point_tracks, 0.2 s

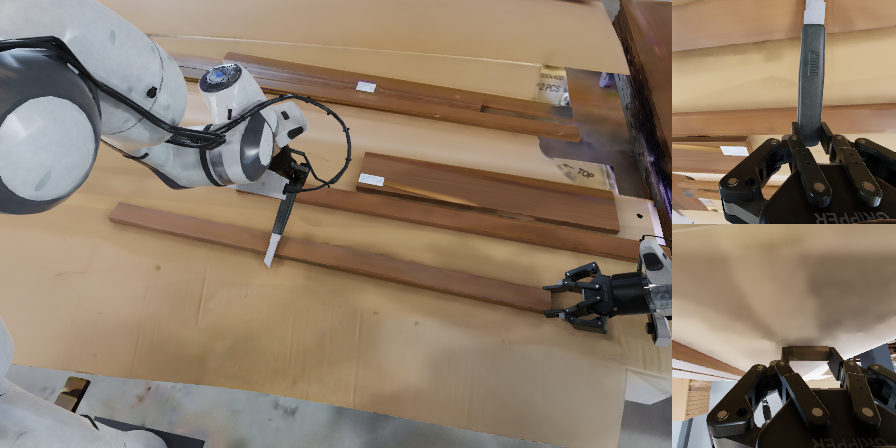R 426 155 857, -74 22 64, -24 80 -55, 49. L -97 -87 946, 23 39 89, -92 -20 33, 28. Camera 812, -1 -58 -82
0: (619.8, 294.9, 0.781)
1: (549.4, 286.6, 0.876)
2: (550.6, 317.6, 0.838)
10: (272.3, 155.5, 0.839)
11: (282.4, 182.8, 0.954)
12: (301.7, 186.5, 0.939)

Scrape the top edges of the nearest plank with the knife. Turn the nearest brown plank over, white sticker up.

0: (618.1, 296.1, 0.783)
1: (548.4, 296.4, 0.867)
2: (548.8, 309.3, 0.851)
10: (290.0, 160.7, 0.831)
11: (305.5, 187.9, 0.941)
12: (313.9, 189.1, 0.934)
